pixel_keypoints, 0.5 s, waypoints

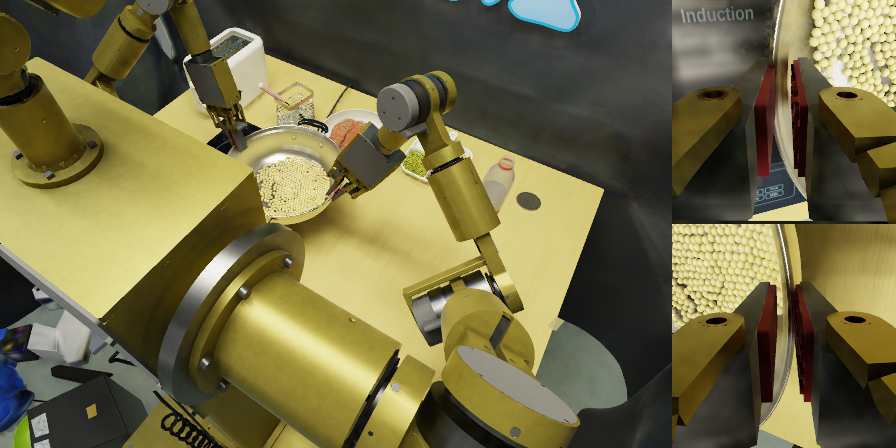R -2 -68 925, -43 35 83, 73 67 9, 8. L -226 -186 1011, 21 73 65, 79 27 -55, 7. Camera 863, 0 -58 -81

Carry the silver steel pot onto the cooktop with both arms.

R503388535476424532483434531 L368291533390361533386359528
